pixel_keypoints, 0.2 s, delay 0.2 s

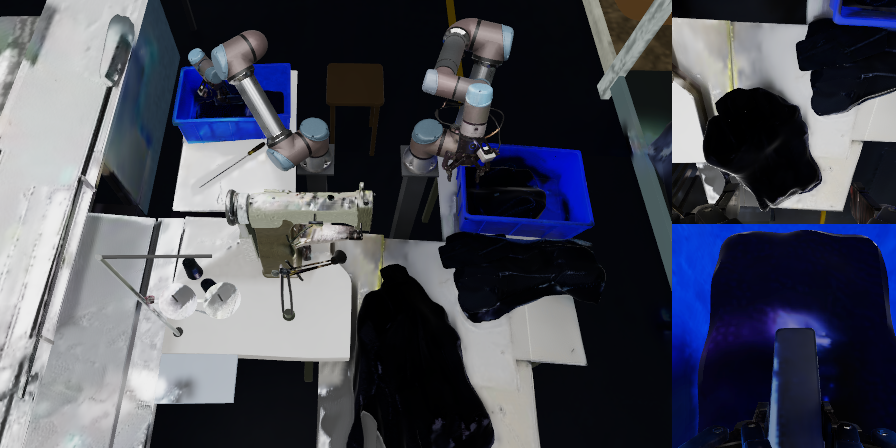R -548 -638 2556, 29 42 86, 6 89 -45, 44. L 425 -144 1686, -3 83 55, 100 4 -1, 88. Camera 2087, 1 -45 -89

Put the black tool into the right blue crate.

R383300519395319515395326521
